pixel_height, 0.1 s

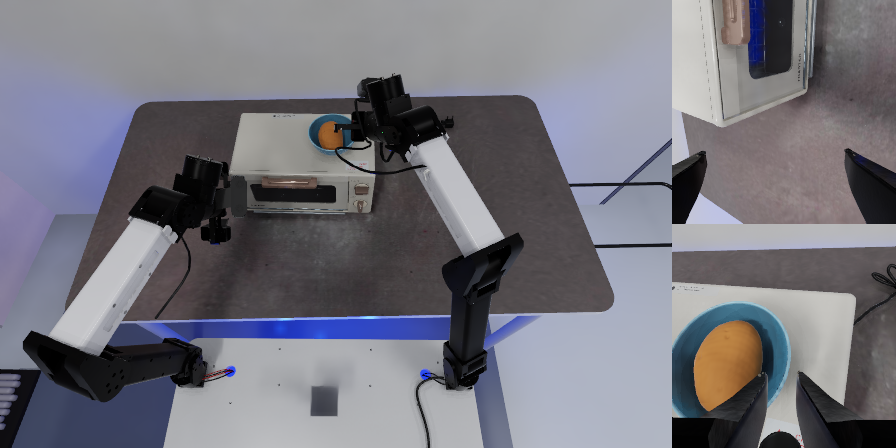R 55 609 608, -29 66 69, 96 21 19, 18. L -256 678 460, 0 78 62, -1 62 -78, 87. Camera 917, -1 86 50, 100 1 0

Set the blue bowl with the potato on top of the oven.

R365131310499500499540 L223199238500500500501
